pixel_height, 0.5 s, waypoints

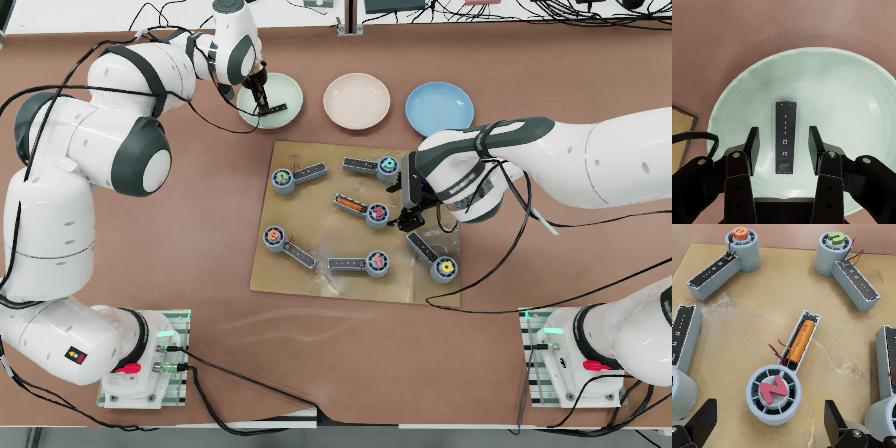R 108 944 378, -62 79 2, 3 0 100, 88. L -243 990 727, 0 100 0, -35 0 94, 46. Camera 1037, -3 94 34, 100 3 0

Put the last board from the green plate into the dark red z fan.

R379214053501499500501 L265111015499501500499
